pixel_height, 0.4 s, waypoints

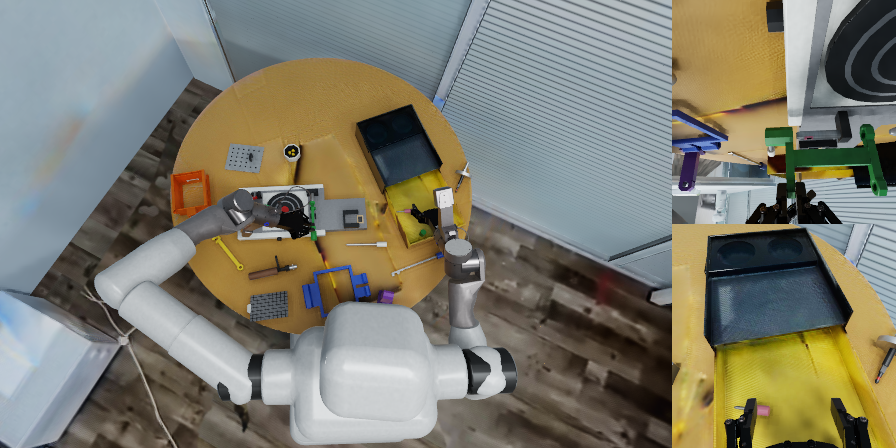R 278 1130 430, -13 61 78, 98 -1 17, 70. L -74 1126 359, 70 72 4, -5 0 100, 8. Camera 1227, 0 95 31, 100 0 0

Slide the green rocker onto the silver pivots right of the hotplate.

L311226100500501499492
